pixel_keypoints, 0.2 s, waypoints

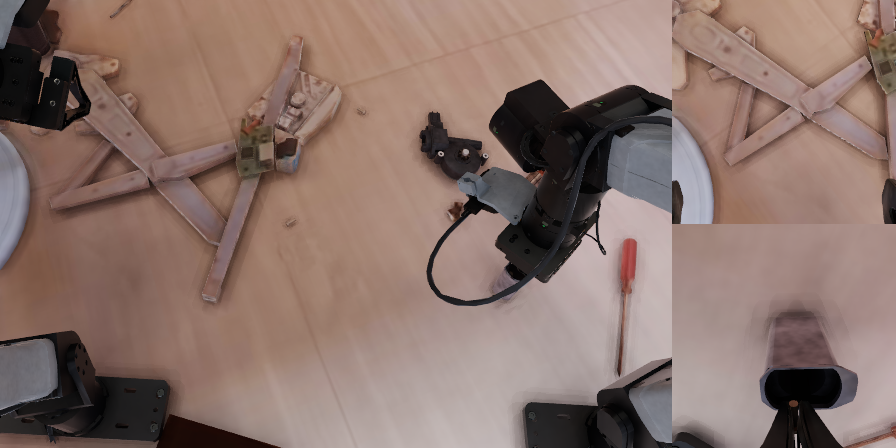R 228 48 679, 2 52 86, 69 -62 36, 6. L -313 -134 595, 11 0 99, 97 21 -11, 97. Camera 709, 0 -48 -88

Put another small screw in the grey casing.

R722474493683561498693544495 L126262500256325499152293500
